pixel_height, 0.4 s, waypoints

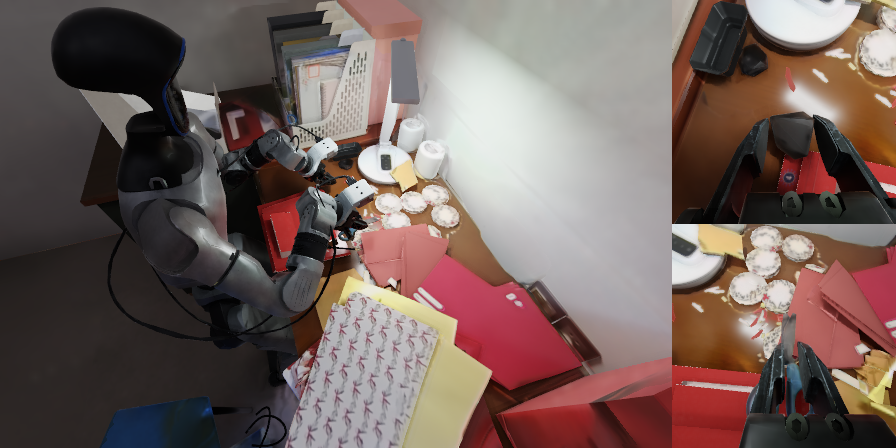R 63 563 424, 63 72 28, 43 -3 -90, 13. L -24 602 622, 53 77 36, 54 2 -84, 45. Camera 647, 0 80 60, 100 0 0

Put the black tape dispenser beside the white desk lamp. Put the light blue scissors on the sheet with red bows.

R366225106505506495487 L337182051500501497455
